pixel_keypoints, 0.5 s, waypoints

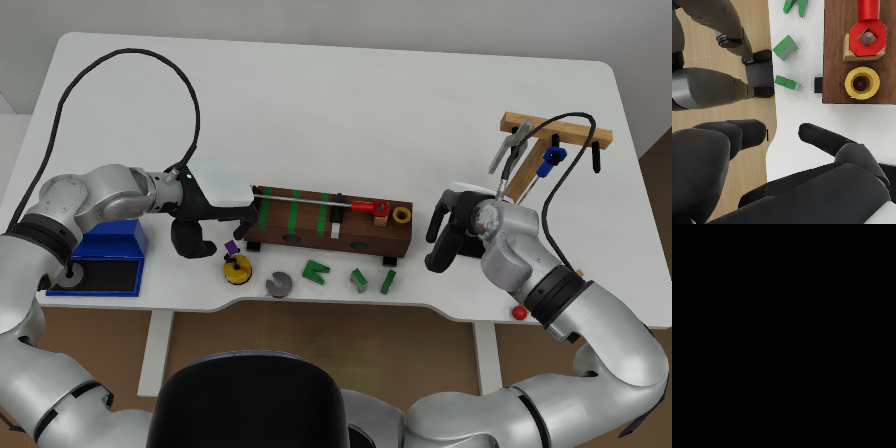R 148 35 815, -36 59 72, 8 -75 65, 27, tips -11 90 191, -11 133 194, -17 98 120, -37 101 116, -58 102 120. L -168 26 810, -3 52 85, 85 -44 30, 31, tips -6 81 198, -5 127 203, 5 92 125, 26 97 121, 46 100 126. Camera 868, 5 -45 -89

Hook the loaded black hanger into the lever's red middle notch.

R639460500597554497596514502 L378458497410513498376538497t500500500i500500500l500500500
